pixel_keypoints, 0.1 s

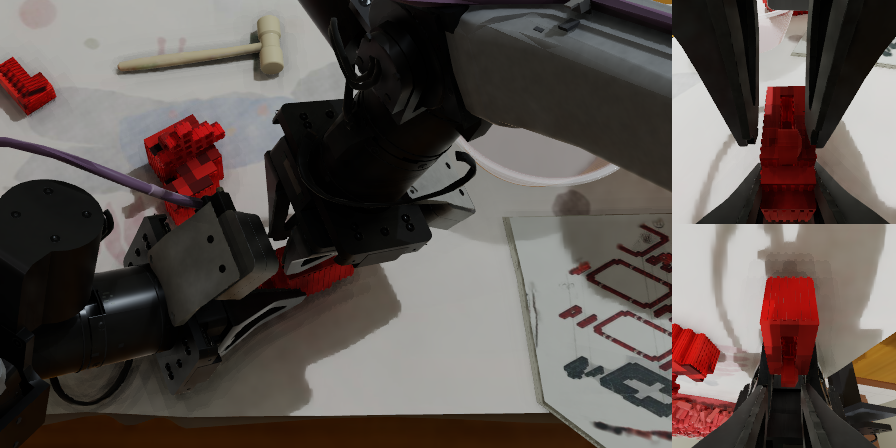R -28 13 686, -46 50 74, 39 86 -34, 19. L -40 39 728, 84 -16 53, 39 85 -36, 24. Camera 699, 4 -43 -90

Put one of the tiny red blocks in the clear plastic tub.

R544385514446508510467575511 L276637500448604506436566494
